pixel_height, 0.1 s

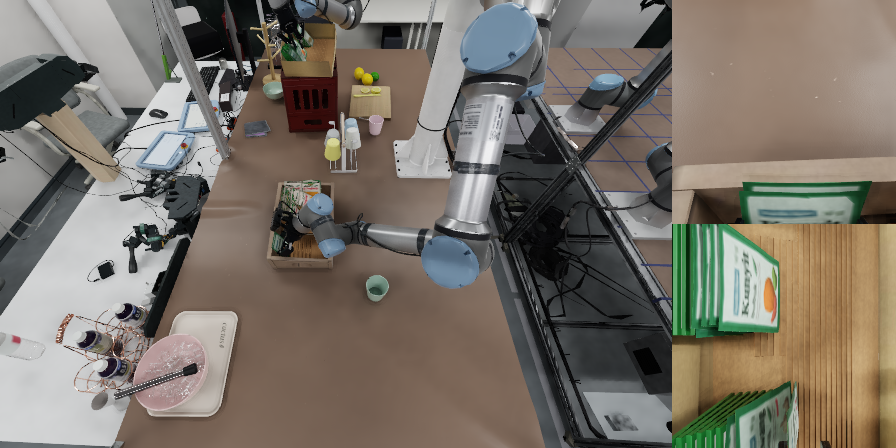R -174 608 1408, 34 94 -1, 94 -34 -3, 25. L -224 957 574, -56 83 2, 3 0 100, 75. Camera 1013, -1 82 57, 100 1 0

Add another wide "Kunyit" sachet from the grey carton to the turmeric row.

R297043422500500500499 L283243067499500500473
